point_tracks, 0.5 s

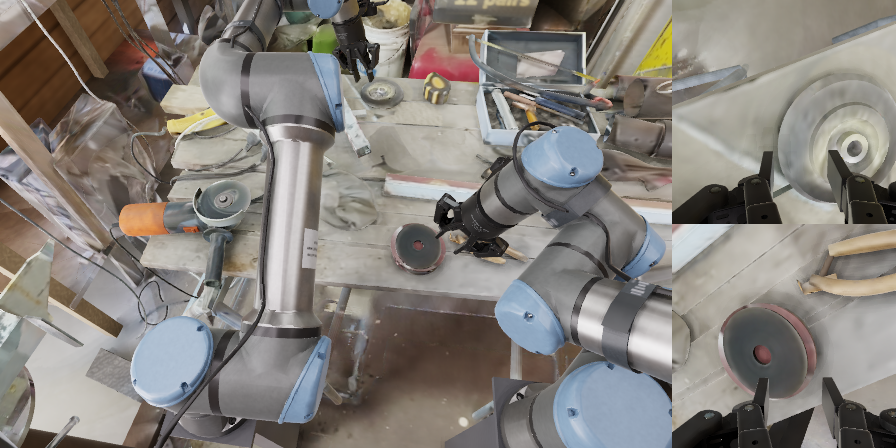R 213 31 752, -18 36 92, 75 65 -11, 39. L 78 -411 1131, 32 64 70, 82 18 -54, 39. Camera 764, -6 -55 -83
0: (483.9, 216.3, 0.643)
1: (438.2, 230.2, 0.756)
2: (462.8, 251.0, 0.749)
10: (351.3, 35.9, 1.047)
11: (373.2, 77.0, 1.115)
12: (355.1, 77.4, 1.147)

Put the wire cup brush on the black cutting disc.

0: (482.6, 214.6, 0.643)
1: (437.0, 228.6, 0.756)
2: (461.7, 249.5, 0.750)
10: (351.0, 37.4, 1.049)
11: (372.9, 78.4, 1.117)
12: (354.7, 78.8, 1.149)
